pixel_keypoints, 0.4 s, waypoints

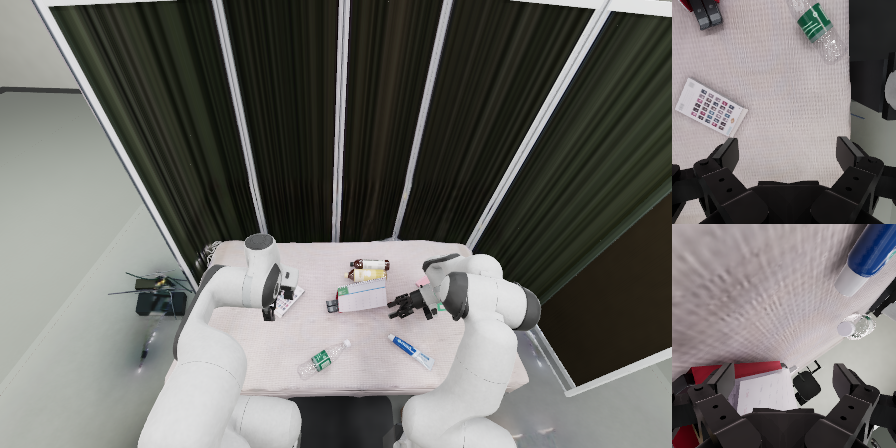R 232 376 1189, -88 43 21, -13 20 -97, 85. L -203 273 915, -4 70 71, -7 71 -70, 85. Camera 1163, 2 -70 -72

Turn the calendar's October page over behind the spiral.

R577614493550620493552640492
